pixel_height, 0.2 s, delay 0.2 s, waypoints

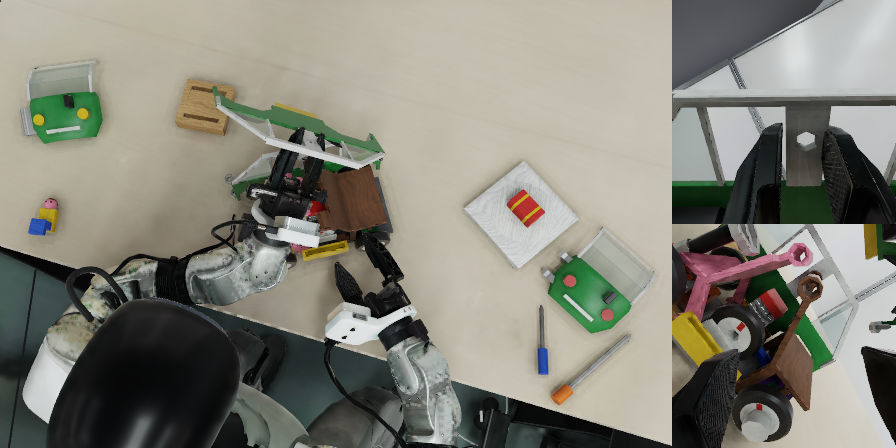R 23 830 219, -47 9 88, 48 -81 34, 69. L -29 673 310, 37 -65 66, 90 44 -8, 20. Camera 928, 0 95 30, 100 0 0

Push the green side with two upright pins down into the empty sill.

R355256099500500500499 L313143255499500499480
